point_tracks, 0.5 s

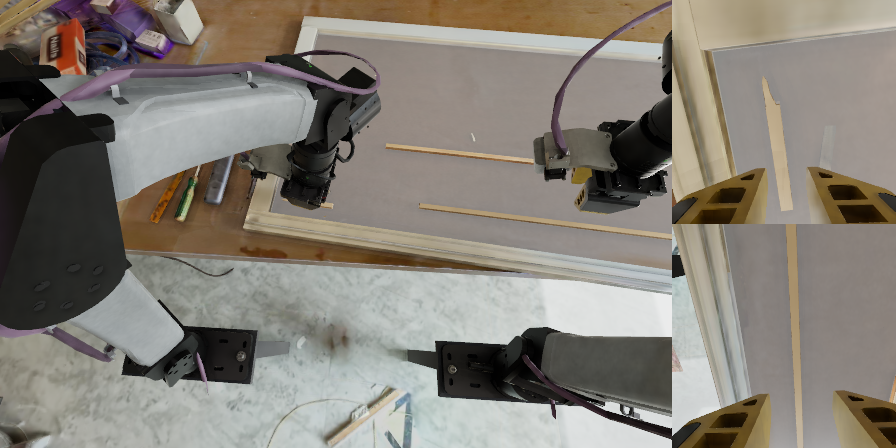R 352 -49 451, 3 36 93, 15 -92 35, 32. L -51 -57 555, -15 27 95, 25 -92 30, 20. Camera 545, -4 -35 -93
0: (660.1, 137.7, 0.339)
1: (585.0, 206.1, 0.442)
2: (580.6, 174.0, 0.460)
10: (312.5, 159.7, 0.440)
11: (310.2, 181.3, 0.561)
12: (303.9, 201.5, 0.549)

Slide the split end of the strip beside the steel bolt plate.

0: (660.1, 137.7, 0.339)
1: (585.0, 206.0, 0.442)
2: (580.6, 173.9, 0.460)
10: (313.0, 171.5, 0.469)
11: (309.9, 192.5, 0.588)
12: (304.0, 212.0, 0.574)
